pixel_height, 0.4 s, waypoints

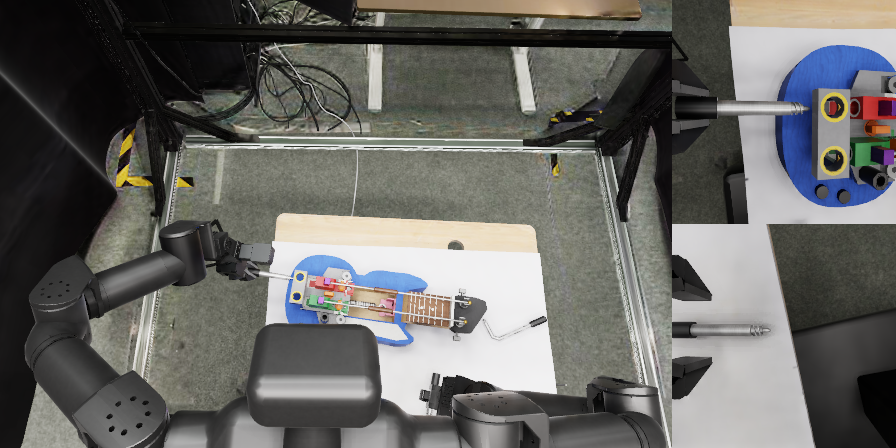R 279 1297 17, 1 100 3, -97 0 26, 50. L -206 1233 335, 30 95 -4, -14 0 -99, 20. Camera 1364, 2 93 36, 100 -2 0

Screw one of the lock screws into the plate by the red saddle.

R437399067500500500501 L257272128500500500480
